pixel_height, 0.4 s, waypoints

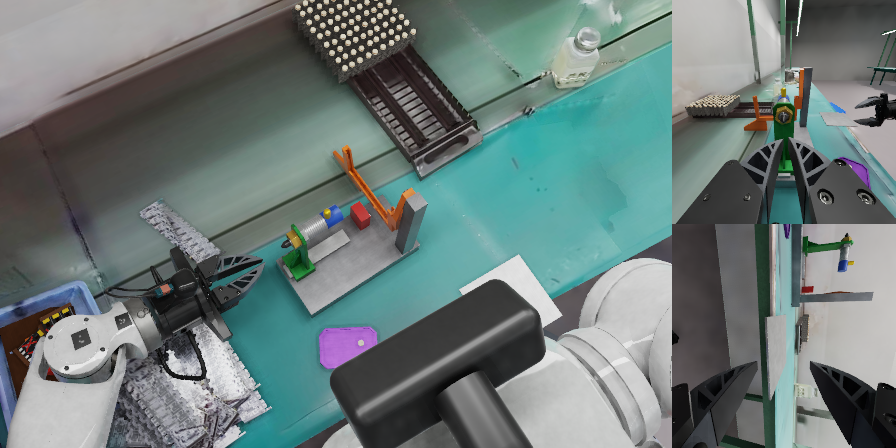R 328 1043 196, -50 22 84, -11 -98 19, 63. L -114 921 286, 81 25 54, 56 0 -83, 16. Camera 1071, 0 93 36, 100 0 0

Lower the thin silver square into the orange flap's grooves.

R533327025501500500499 L256266151500500500499
